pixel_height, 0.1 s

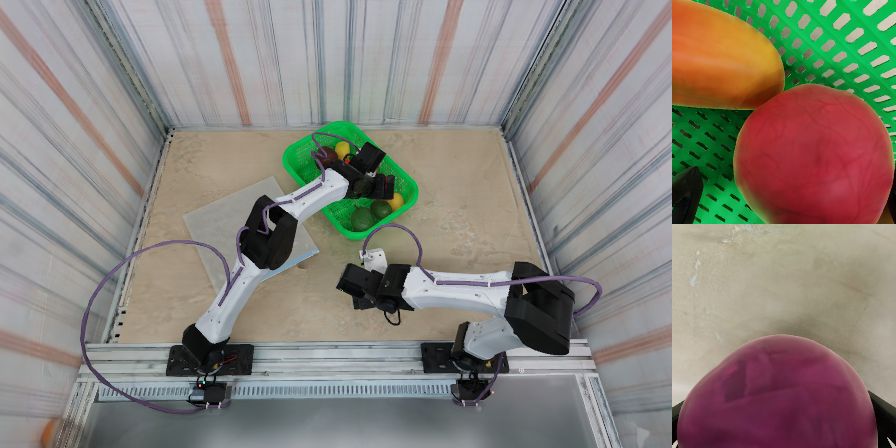R 94 903 326, -2 91 42, 98 -6 17, 76. L 113 912 633, 39 83 41, 92 -32 -23, 96. Camera 956, 0 87 49, 100 0 0

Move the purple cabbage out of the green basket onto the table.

R373291039499500499495 L379187045505502497500
